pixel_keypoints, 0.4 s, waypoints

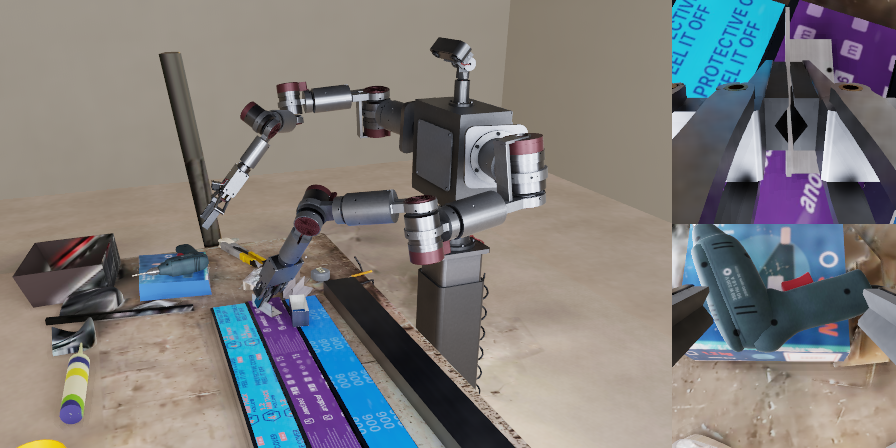R -398 -3 2014, -60 79 10, -24 -30 92, 77. L -192 200 1735, -38 58 73, 79 -22 58, 2. Camera 865, 0 -94 -34

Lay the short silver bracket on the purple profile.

R392451500370507498368491502 L441582501433615504420621498
